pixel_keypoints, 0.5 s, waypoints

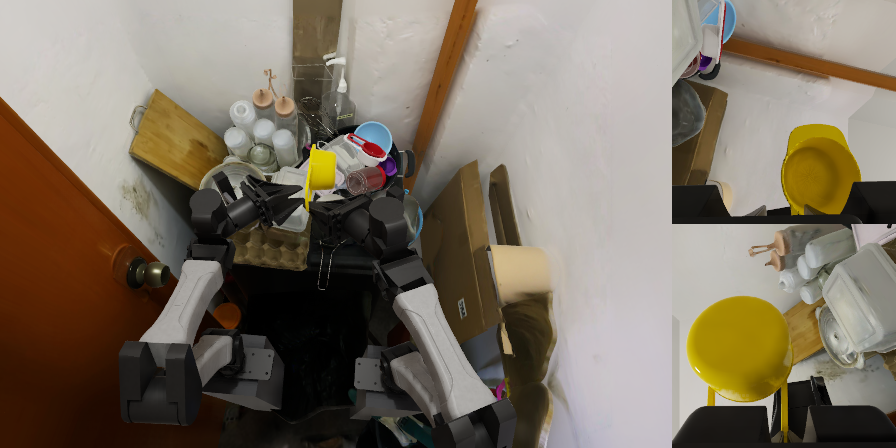R -55 -35 723, -64 -54 55, -3 73 68, 2. L -79 -60 767, 78 -53 34, -12 -66 -75, 34. Camera 992, 2 -50 -87

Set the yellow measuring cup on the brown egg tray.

R513527500474470500474479495 L425492512470437515474461508
